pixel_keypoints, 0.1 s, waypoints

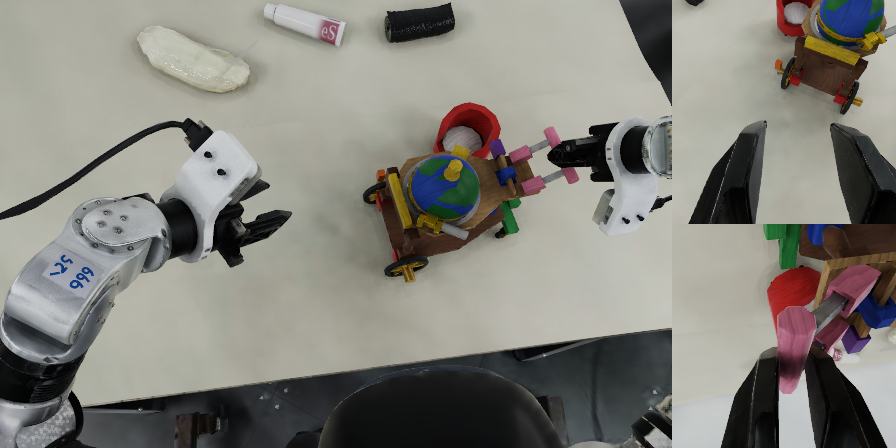R 276 -86 597, -31 -8 95, -94 14 -30, 13. L -64 -23 494, 63 -25 74, 62 72 -29, 36. Camera 686, 0 -37 -93

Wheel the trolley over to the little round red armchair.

R822381505740390503722393506 L334513499455499499420436502
